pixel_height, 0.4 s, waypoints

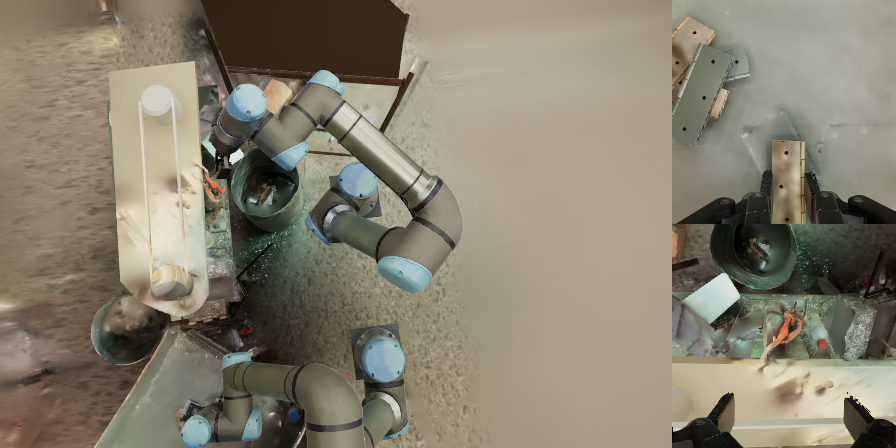R -314 1169 368, -45 89 -10, 14 -4 -99, 88. L -354 1566 -330, -1 100 0, 38 1 92, 28. Camera 2060, 0 99 16, 100 0 0

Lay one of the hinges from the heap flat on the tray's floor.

L225407491500499499515
